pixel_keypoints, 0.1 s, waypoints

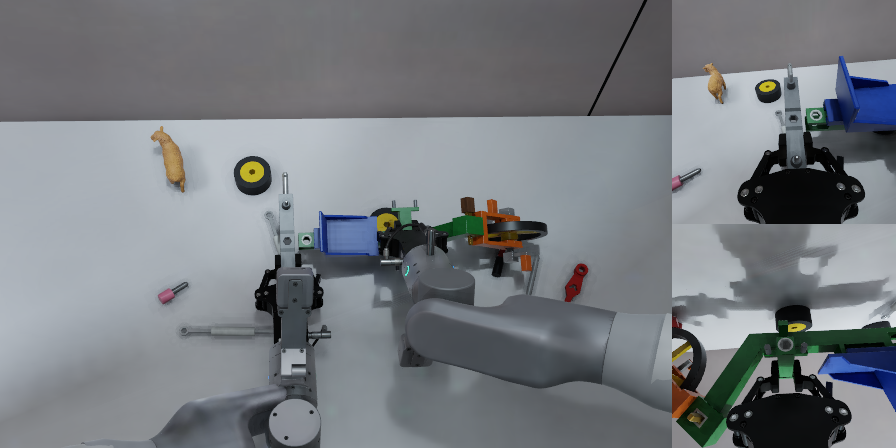R 96 8 1065, -7 -32 94, -100 3 -6, 16. L -65 57 1071, -7 -75 66, 100 -3 7, 20. Camera 1052, 0 -44 -90

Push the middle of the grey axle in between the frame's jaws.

R586557500577509500563509501 L462673500466562499451563501
